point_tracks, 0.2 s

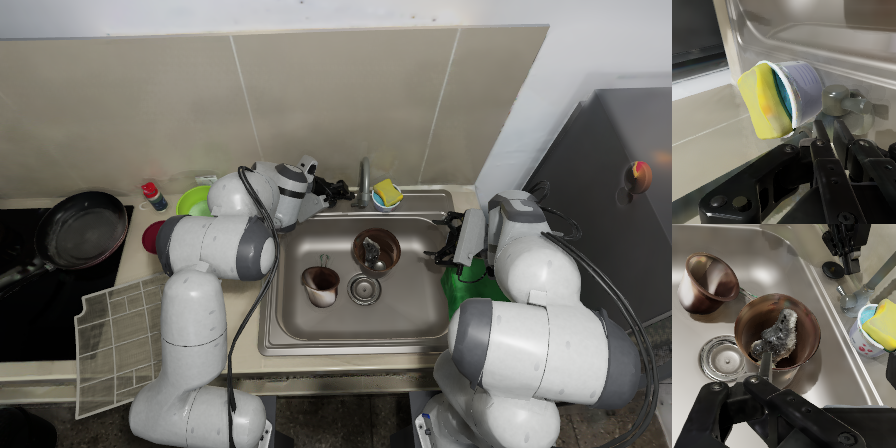R 258 37 1141, -69 -6 72, 30 -93 21, 87. L 45 -90 1338, 81 14 57, -58 32 75, 12. Camera 1208, -1 -50 -87
0: (468.8, 241.2, 1.054)
1: (424.0, 255.6, 1.129)
2: (433.8, 219.4, 1.152)
10: (319.1, 189.2, 1.270)
11: (346.9, 198.1, 1.350)
12: (352.8, 194.4, 1.326)

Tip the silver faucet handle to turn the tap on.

0: (468.8, 241.3, 1.054)
1: (423.9, 255.7, 1.129)
2: (433.8, 219.4, 1.152)
10: (299.2, 189.5, 1.208)
11: (325.7, 202.2, 1.303)
12: (339.3, 193.4, 1.249)
